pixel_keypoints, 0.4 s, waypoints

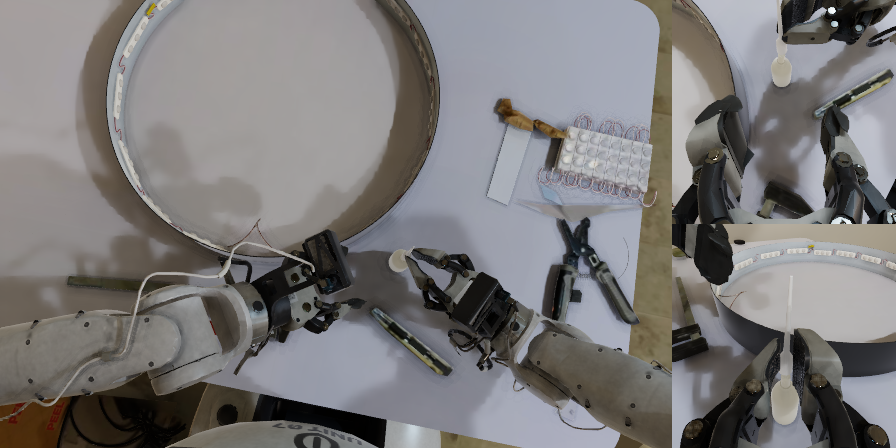R 109 46 775, -80 -60 9, 60 -79 12, 9. L 13 74 740, 75 -20 63, 39 91 -17, 59. Camera 897, 0 -18 -98

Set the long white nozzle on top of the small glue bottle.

R643626514571558515579542513 L437620500521624500497539501
